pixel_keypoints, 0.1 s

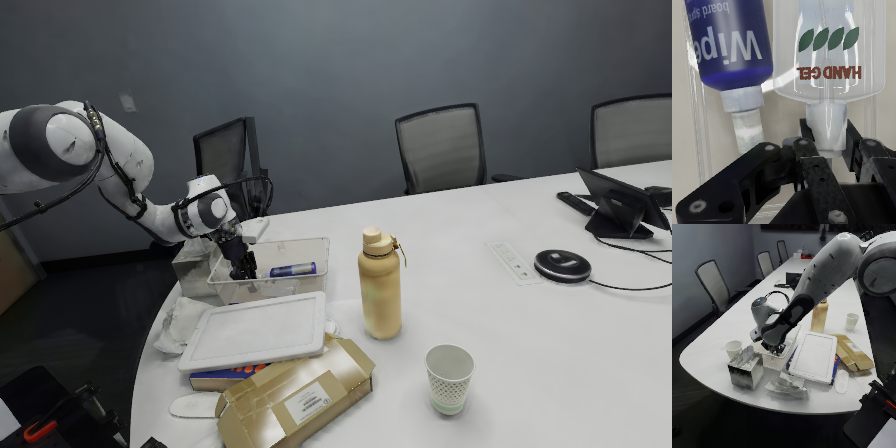R -241 182 1049, 35 88 34, -9 39 -92, 25. Camera 658, -11 -88 -46

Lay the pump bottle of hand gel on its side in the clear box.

R401546505423588514415607496
